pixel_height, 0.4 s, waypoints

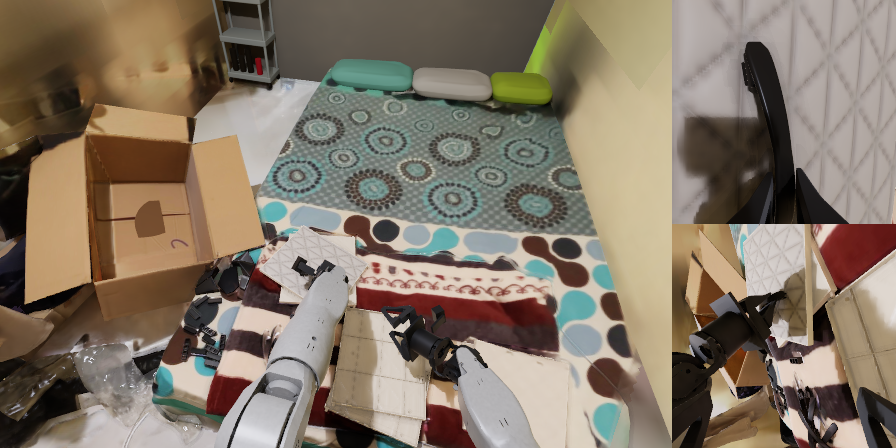R 151 814 377, -62 43 66, 29 90 -32, 90. L -30 904 564, -15 81 56, 48 -44 76, 14. Base. Camera 986, 1 75 66, 100 -1 0

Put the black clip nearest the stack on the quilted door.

R390323173500500500501 L322279080500500500517 B500500500
